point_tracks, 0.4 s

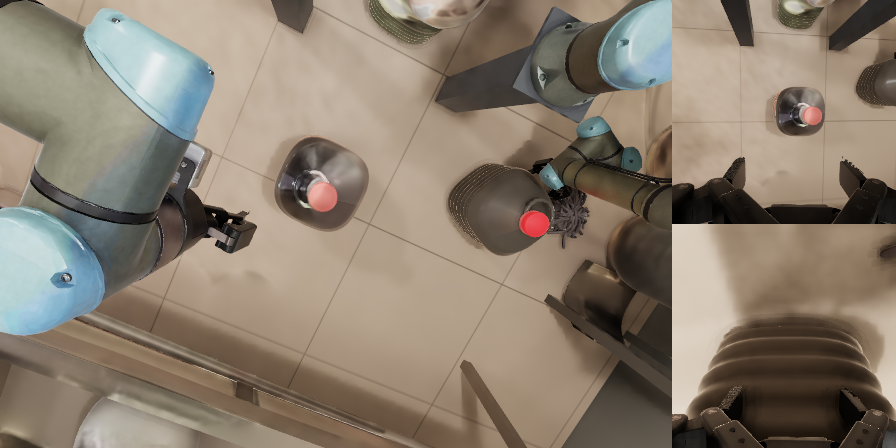R 681 -137 1432, -49 15 86, 61 77 21, 88. L -164 -27 544, 6 -17 98, 90 43 2, 87. Camera 1531, 5 22 -97
0: (565.9, 175.8, 1.329)
1: (524.5, 172.1, 1.420)
2: (540.3, 196.5, 1.443)
10: (169.6, 218.3, 0.426)
11: (247.9, 221.3, 0.545)
12: (174.0, 186.2, 0.543)

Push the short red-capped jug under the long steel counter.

0: (565.2, 176.8, 1.327)
1: (523.9, 173.1, 1.419)
2: (539.6, 197.5, 1.442)
10: (169.6, 218.3, 0.426)
11: (247.9, 221.1, 0.545)
12: (174.0, 186.1, 0.543)
